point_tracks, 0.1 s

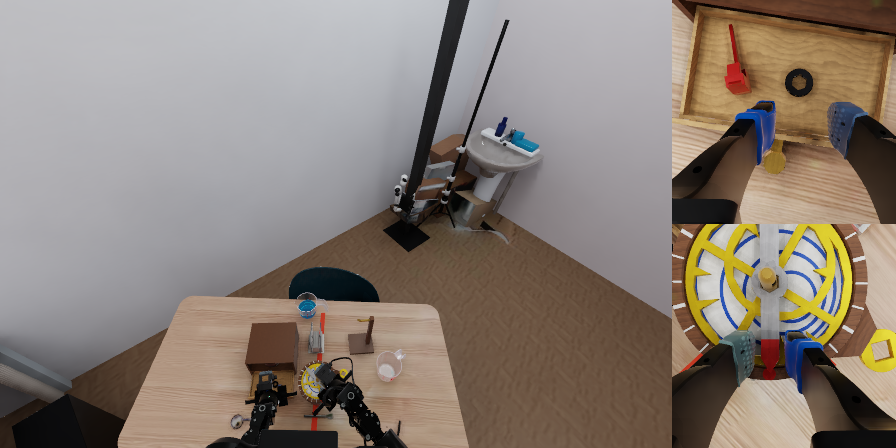R -32 546 974, -35 36 87, 70 -52 49, 23. L -220 585 1041, -10 18 98, 99 -12 12, 36. Camera 1204, 1 -71 -71
0: (339.3, 394.3, 0.870)
1: (321.6, 394.4, 0.964)
2: (330.9, 384.1, 0.985)
10: (269.5, 404.0, 0.924)
11: (281.6, 388.3, 1.045)
12: (265.7, 391.2, 1.038)

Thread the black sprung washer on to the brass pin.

0: (339.4, 394.1, 0.869)
1: (321.4, 394.2, 0.962)
2: (331.1, 383.6, 0.984)
10: (269.5, 404.0, 0.924)
11: (281.7, 388.3, 1.045)
12: (265.5, 391.2, 1.038)
